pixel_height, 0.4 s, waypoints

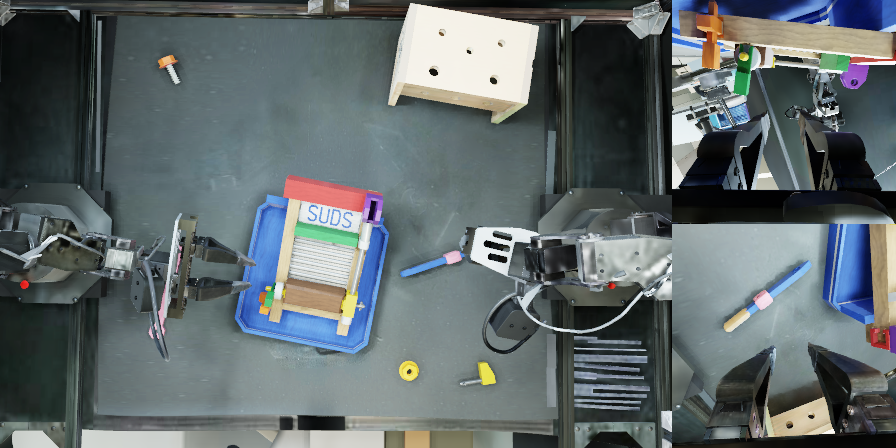R 227 724 4, -29 95 5, -93 -30 22, 32. L -119 715 -39, 98 15 -16, 20 -28 94, 26. Camera 859, 2 100 5, 100 -2 0

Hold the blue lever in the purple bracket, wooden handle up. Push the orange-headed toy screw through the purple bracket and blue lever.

R468251108490550489499 L254202179462462508501
